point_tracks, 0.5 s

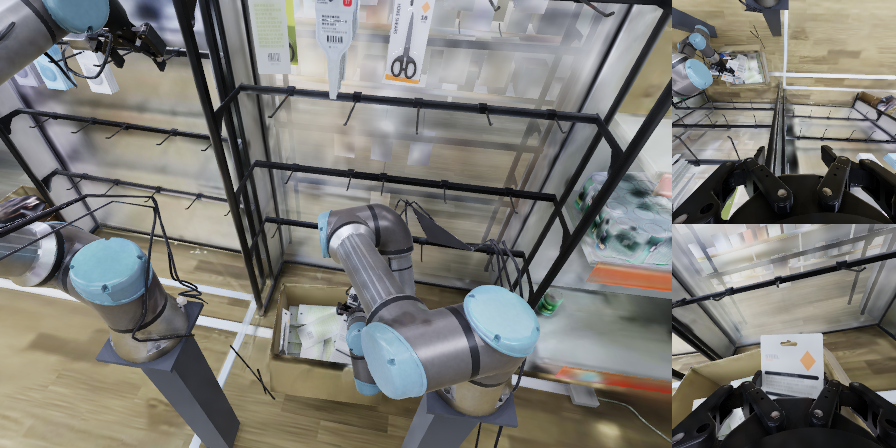R 76 290 1281, 4 -4 100, 96 28 -2, 84. L -403 -330 777, 6 30 95, -99 -11 9, 87. Camera 1453, 0 -71 -70
0: (358.9, 318.5, 1.161)
1: (343.6, 303.8, 1.282)
2: (372.5, 312.5, 1.279)
10: (105.9, 19.0, 0.663)
11: (119.3, 64.5, 0.782)
12: (167.4, 67.9, 0.772)

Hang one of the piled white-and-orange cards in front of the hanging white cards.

0: (356.9, 297.2, 1.077)
1: (345.2, 283.8, 1.201)
2: (373.6, 290.5, 1.191)
10: (106.0, 19.0, 0.663)
11: (119.3, 64.5, 0.782)
12: (167.4, 67.9, 0.772)
